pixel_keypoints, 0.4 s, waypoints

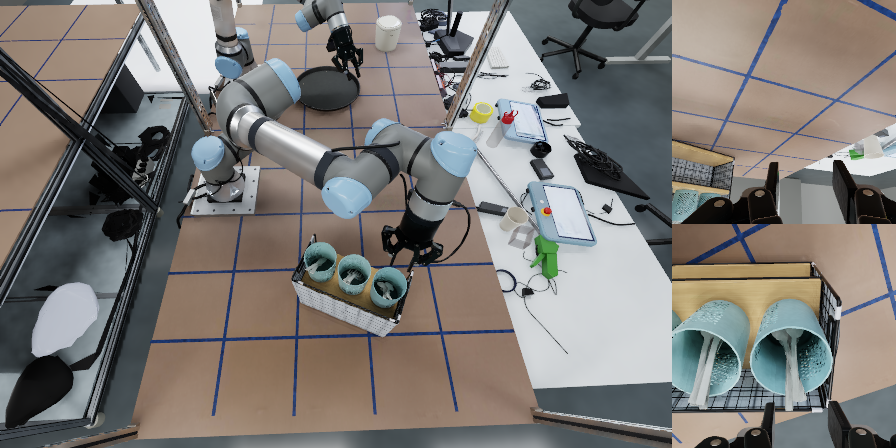R 158 96 696, -13 72 68, 92 34 -18, 40. L 74 -610 1188, 34 90 28, 89 -40 23, 40. Camera 1022, 0 -48 -88

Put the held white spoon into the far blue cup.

R581507503555553502576565504 L508234501523277499512282502
